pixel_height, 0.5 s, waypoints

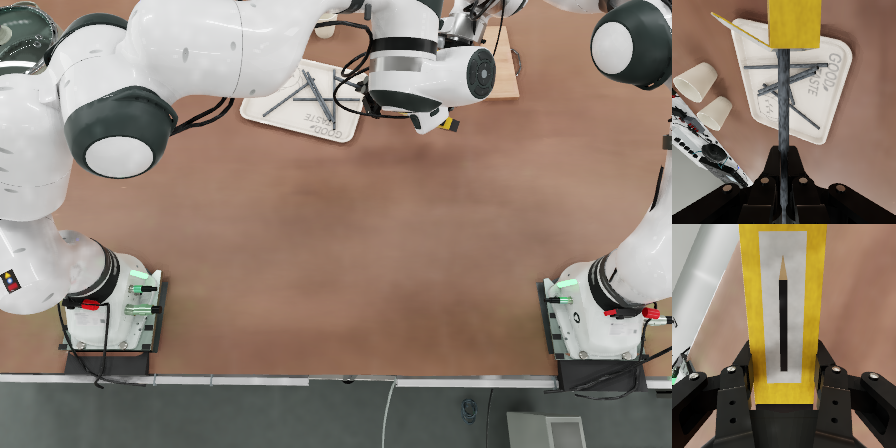R 219 915 602, -30 49 -82, -43 70 57, 45. L 48 798 602, -44 75 49, -27 42 -87, 7. Camera 1028, -1 94 35, 100 1 0

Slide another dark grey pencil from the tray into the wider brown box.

R434119112500501500460 L383096205501499501493
